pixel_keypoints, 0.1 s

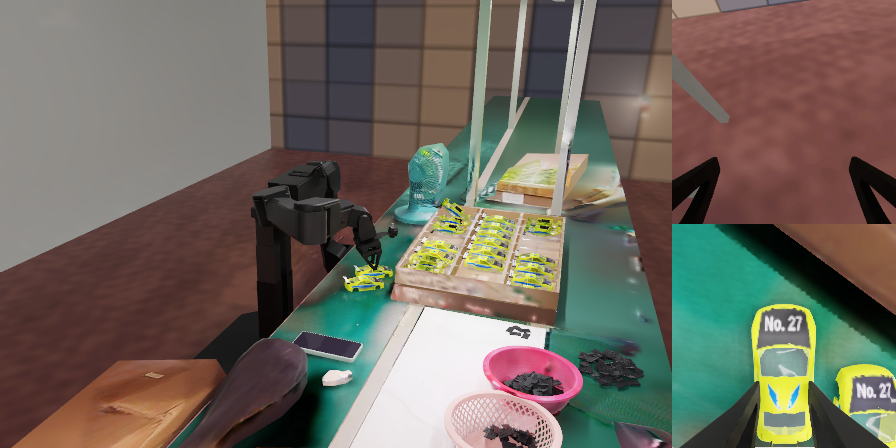R 119 131 1906, 24 89 39, 24 34 -91, 35. L 431 268 2309, 82 58 -3, -34 44 -83, 99. Base. Camera 815, 0 -94 -34

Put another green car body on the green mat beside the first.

R527513499535560491536564508 L585576500 B500500500
